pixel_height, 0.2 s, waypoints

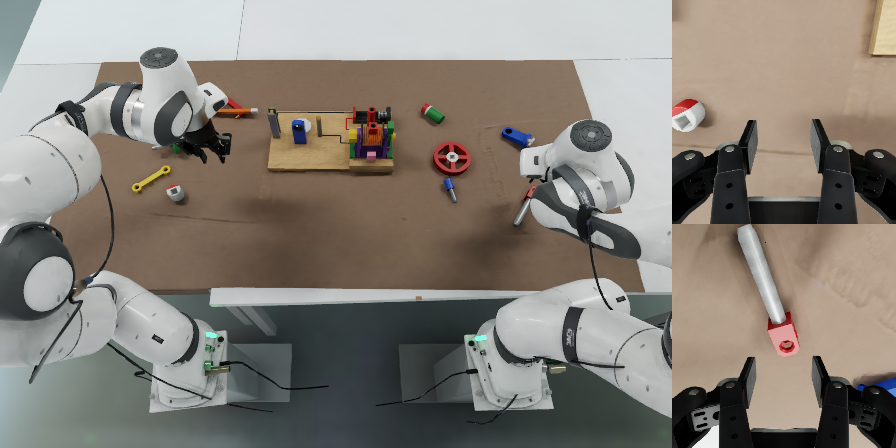R 523 967 552, 19 96 22, -62 -6 78, 50. L -339 908 611, 1 100 1, 100 -1 -2, 45. Camera 1049, -2 91 42, 100 2 0

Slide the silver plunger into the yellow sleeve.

R539188079499471495500 L213159141500500500499
